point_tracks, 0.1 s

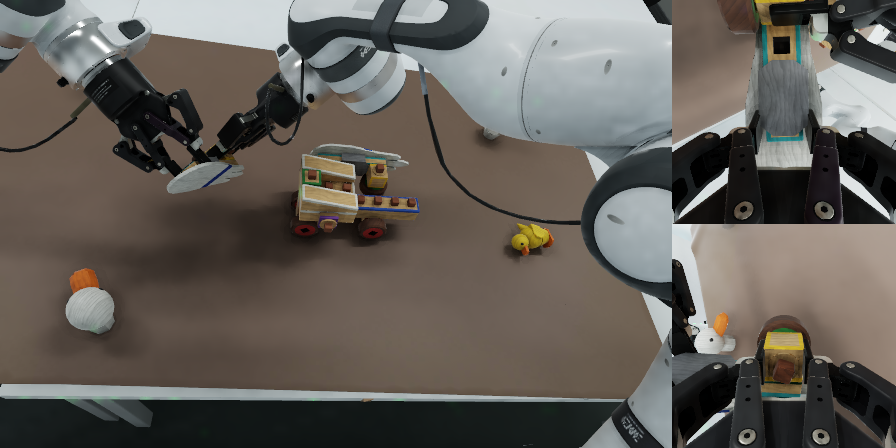R -193 -117 729, -78 55 28, 20 -20 96, 32. L -208 -80 637, 61 73 32, 79 -52 -32, 41. Camera 714, 16 -52 -84
0: (273.7, 108.3, 0.696)
1: (212.6, 154.3, 0.704)
2: (226.8, 153.0, 0.754)
10: (130.0, 101.1, 0.598)
11: (207.5, 156.6, 0.627)
12: (178.3, 180.3, 0.647)

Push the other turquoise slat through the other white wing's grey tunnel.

0: (265.7, 107.0, 0.668)
1: (207.3, 154.6, 0.692)
2: (213.3, 154.1, 0.711)
10: (132.2, 102.6, 0.604)
11: (199.3, 165.2, 0.640)
12: (189.3, 173.3, 0.647)
